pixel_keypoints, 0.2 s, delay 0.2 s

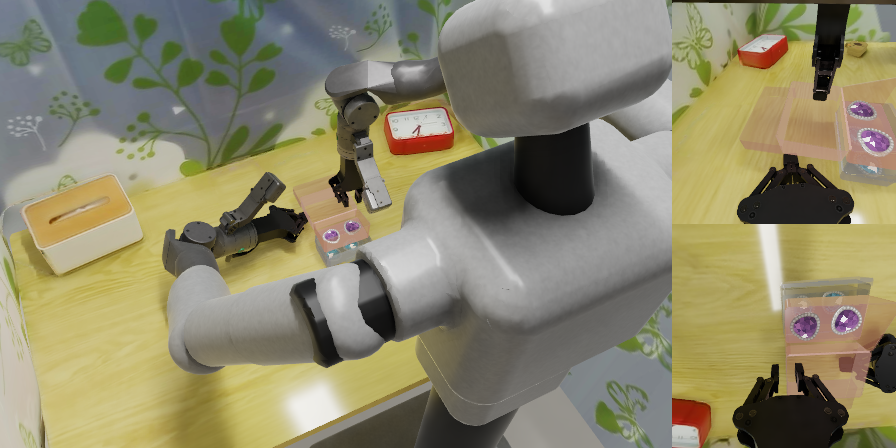R 31 -49 1268, 0 61 79, -92 31 -25, 21. L -63 -14 1297, 73 -22 64, 61 63 -48, 0. Camera 1043, 0 -61 -79

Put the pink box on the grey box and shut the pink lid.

R520399490526454495504463493 L423510501473496501468487501
